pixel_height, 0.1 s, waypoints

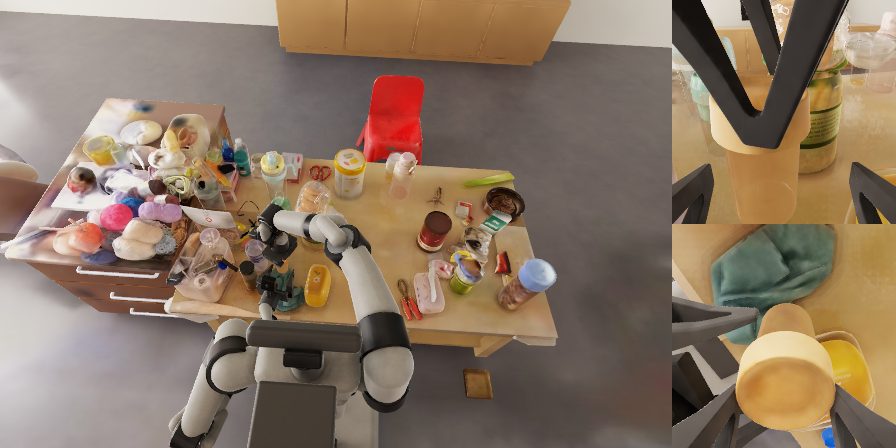R -152 1047 557, 0 100 -1, 52 1 85, 48. L -156 1088 539, 27 -1 96, 96 0 -27, 72. Camera 1263, 2 83 56, 100 -2 0

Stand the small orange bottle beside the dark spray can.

R283259217501500500455 L283269175500501500501
